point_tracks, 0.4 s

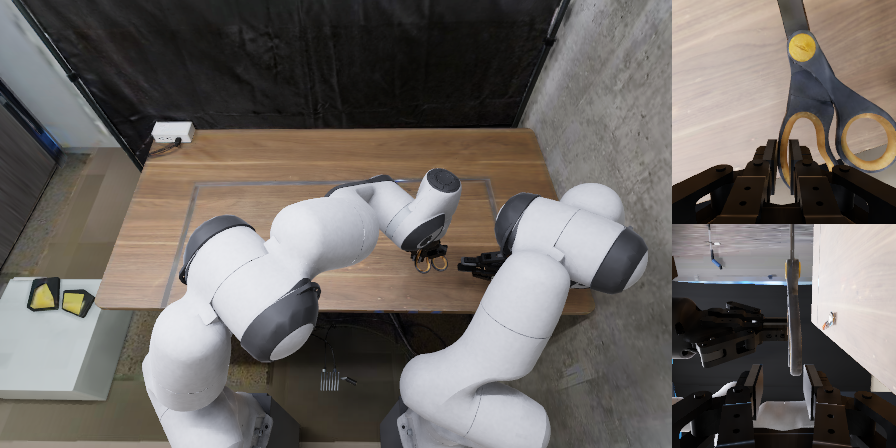R 349 108 1046, -100 -6 6, 1 53 85, 30. L 221 86 1056, 2 53 85, 94 29 -20, 9. Camera 1106, -2 -53 -85
0: (512.6, 267.7, 1.039)
1: (469.2, 260.3, 1.025)
2: (464.2, 268.5, 1.067)
10: (425.6, 233.3, 0.954)
11: (423.1, 257.6, 1.053)
12: (412.6, 254.3, 1.059)

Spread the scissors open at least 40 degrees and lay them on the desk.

0: (509.9, 267.7, 1.041)
1: (466.4, 260.0, 1.028)
2: (461.6, 268.2, 1.070)
10: (425.6, 233.3, 0.948)
11: (421.5, 257.2, 1.048)
12: (414.1, 255.0, 1.052)
